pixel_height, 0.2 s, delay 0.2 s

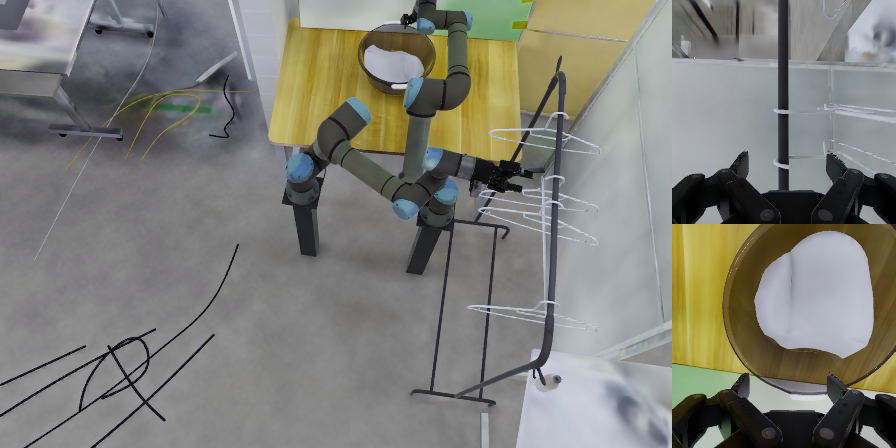R 355 1909 1849, -7 95 30, -99 -4 -11, 88. L 583 1472 796, 96 3 -27, -3 100 1, 88. Camera 2191, 0 91 41, 100 0 0

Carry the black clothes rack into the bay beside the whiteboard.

done
